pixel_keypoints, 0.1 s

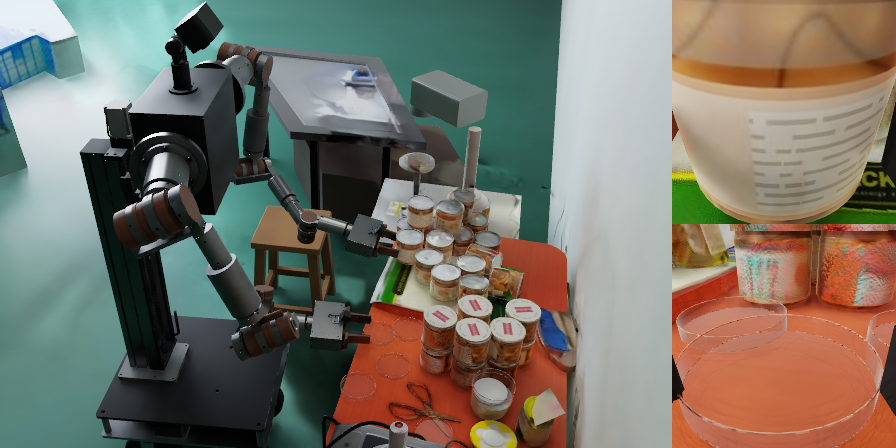R 80 284 1875, 100 9 -2, -7 57 -82, 69. L 185 65 2111, 95 29 -11, -26 54 -80, 71. Camera 1330, 0 -83 -56

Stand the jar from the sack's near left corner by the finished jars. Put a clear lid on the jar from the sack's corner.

R485646497529638496528668499 L522509497556537499562515494
